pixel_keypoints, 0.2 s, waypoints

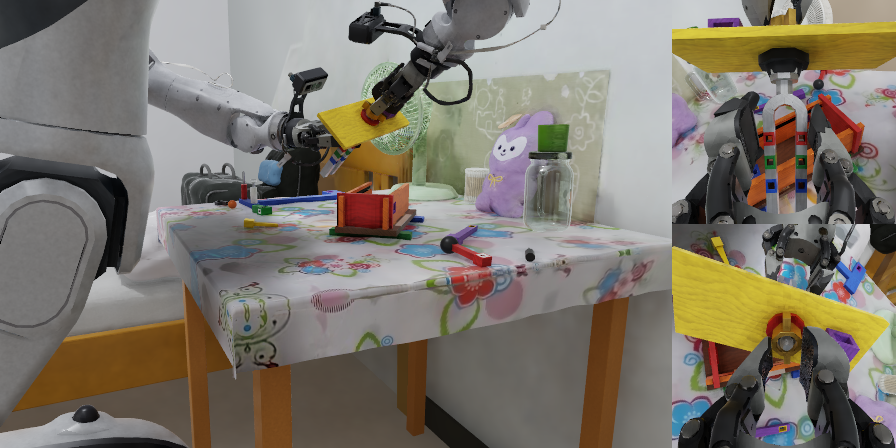R 73 -201 901, -57 43 70, 42 -58 70, 23. L 23 -160 968, 76 16 -63, -64 35 -68, 38. Camera 207, 0 -98 -20

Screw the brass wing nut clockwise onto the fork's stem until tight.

R588259491536327504548324493 L466365499504374502520364494
